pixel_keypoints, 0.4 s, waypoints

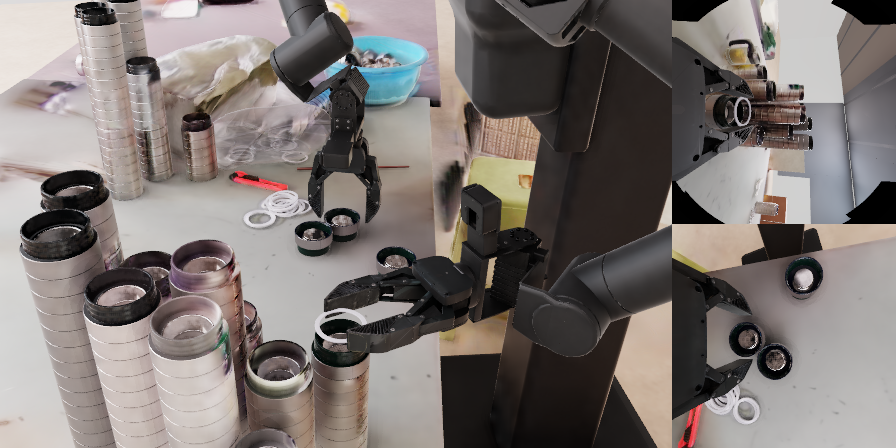R 10 -11 1266, -1 85 53, -98 -11 16, 84. L 6 110 761, -90 22 -37, -43 -48 76, 56. Camera 695, 1 -85 -53

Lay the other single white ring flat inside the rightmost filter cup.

R506411505531502505480493504 L595612506491627503519682510
